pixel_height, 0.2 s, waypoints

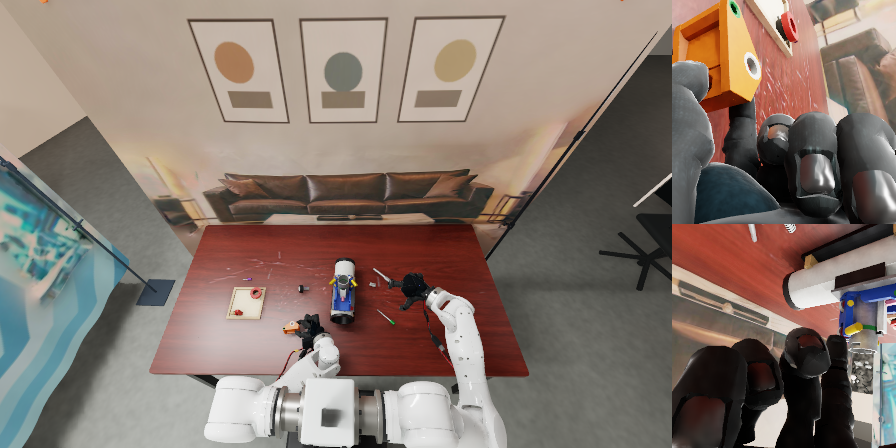R 234 1036 473, -41 91 -13, 30 0 -95, 73, tips -77 -109 163, -51 -199 171, -30 -151 102, -14 -149 95, -2 -130 70. L -196 1244 430, -86 50 5, 5 -3 100, 24, tips -23 139 200, -9 161 188, -1 133 118, 2 131 100, 14 126 83. Camera 1282, -1 77 63, 100 2 0

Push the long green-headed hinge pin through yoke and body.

R400297246500500500502t500500500i500500500l500500500 L297327037500501500484t504503499i502496498r500500500l500500500
